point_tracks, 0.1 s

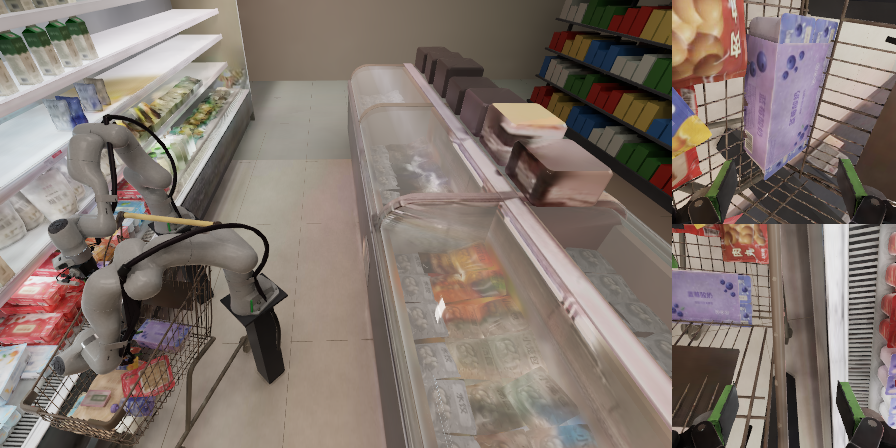R -1047 270 1460, 0 78 63, -100 -4 6, 87. L -871 528 1470, 26 11 96, -4 -99 12, 88. Camera 1426, 0 -78 -62
0: (86.5, 266.0, 1.385)
1: (111.1, 285.5, 1.457)
2: (88.0, 284.2, 1.463)
10: (116.7, 349.3, 1.355)
11: (141.2, 329.9, 1.477)
12: (140.4, 354.9, 1.464)

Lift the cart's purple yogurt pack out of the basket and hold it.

0: (86.3, 265.1, 1.384)
1: (110.9, 284.8, 1.456)
2: (87.7, 283.4, 1.463)
10: (116.7, 349.4, 1.355)
11: (141.2, 330.0, 1.477)
12: (140.4, 355.0, 1.464)
